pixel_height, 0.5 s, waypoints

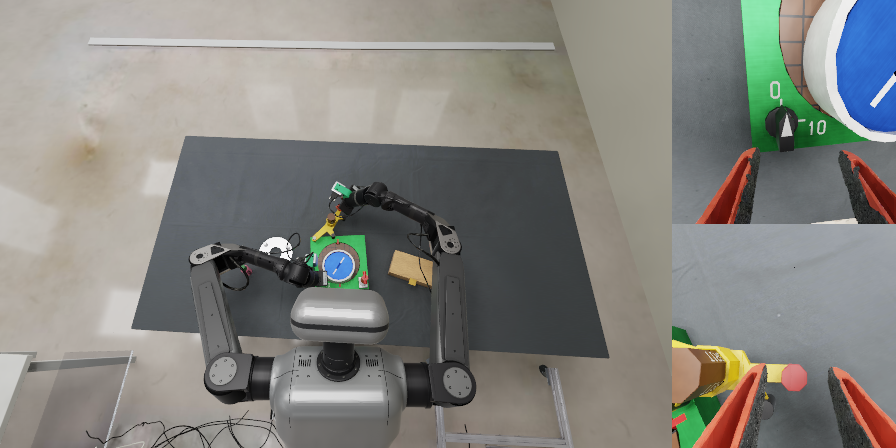R 16 1091 516, -50 82 27, 47 0 88, 38. L -73 1112 212, 20 97 10, 98 -21 3, 50. Camera 1225, 0 93 37, 100 0 0

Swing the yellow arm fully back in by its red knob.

R341207101500500500499 L317282113500500500501
